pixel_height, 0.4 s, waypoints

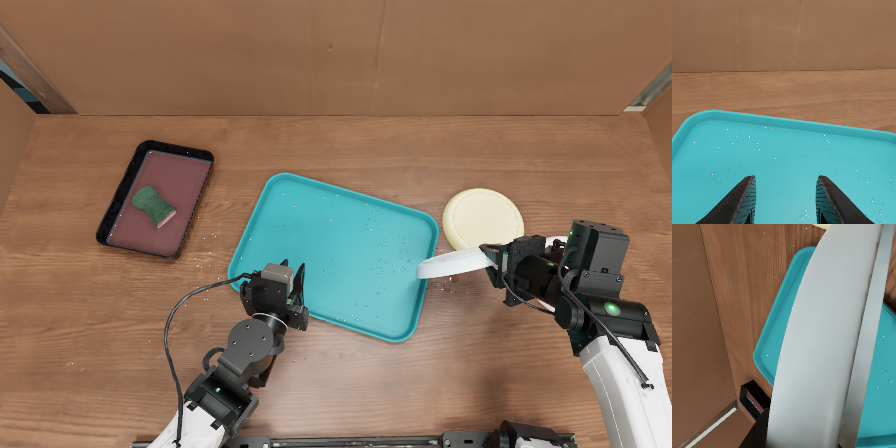R 261 658 241, -41 68 61, 8 69 -72, 14. L -63 675 216, 29 23 93, 96 -11 -27, 28. Camera 859, 1 91 40, 100 -1 0

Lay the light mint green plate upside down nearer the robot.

R501276184529484501486 L283274183495506499499
